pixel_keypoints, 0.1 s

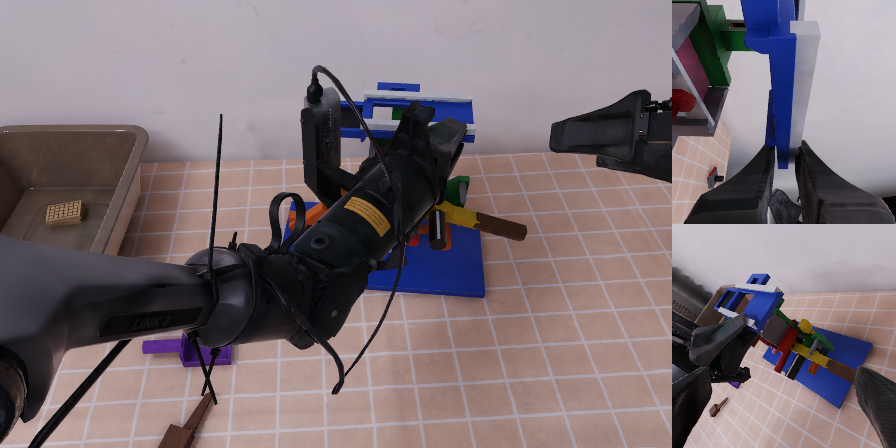R 221 -68 482, -72 -5 69, 69 5 73, 100. L 106 -81 524, 60 -60 53, -2 -67 -74, 15. Camera 543, -3 -68 -73

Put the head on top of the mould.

R893370500727364496778397503 L541489511613366520610390499
